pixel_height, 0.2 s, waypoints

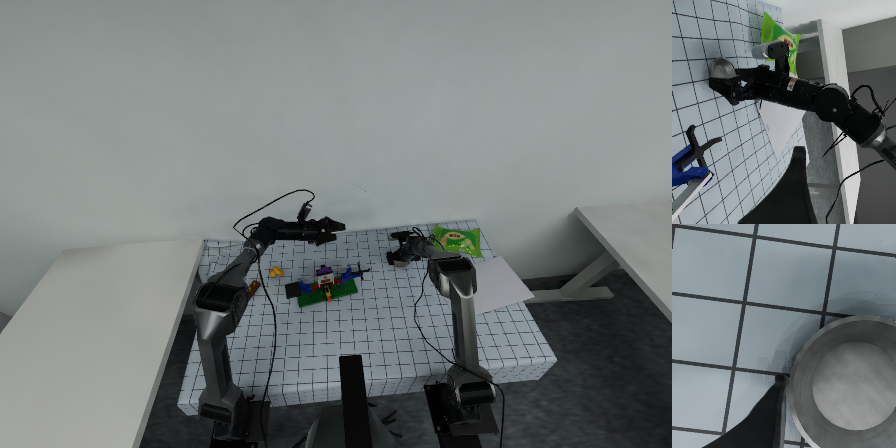R 243 958 640, -6 94 34, 99 0 17, 81. L -16 673 561, 91 34 24, 39 -90 -19, 68. Camera 984, -2 75 66, 100 3 0

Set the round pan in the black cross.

R400259028500500500460 L337232311500500500499
